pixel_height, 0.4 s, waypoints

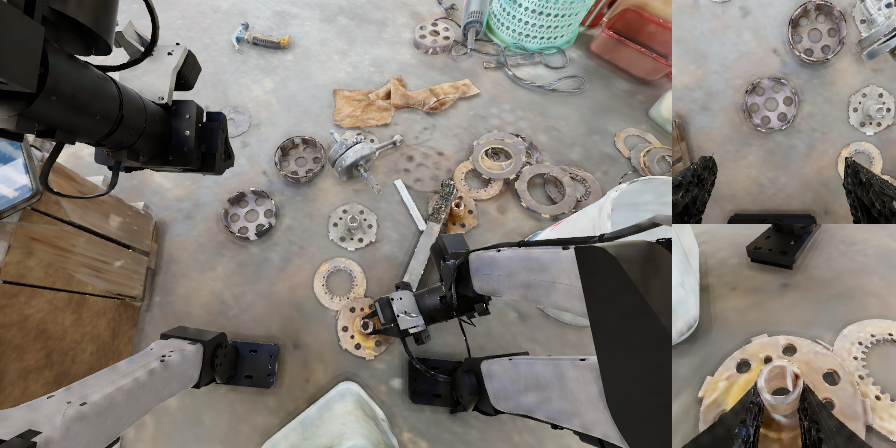R 45 532 22, -86 45 -24, -27 1 96, 23. L -188 287 215, 5 93 36, 100 -2 -8, 82. Camera 554, -3 92 38, 100 3 0

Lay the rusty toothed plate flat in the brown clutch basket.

R375319073501505500477 L201160263499499500499
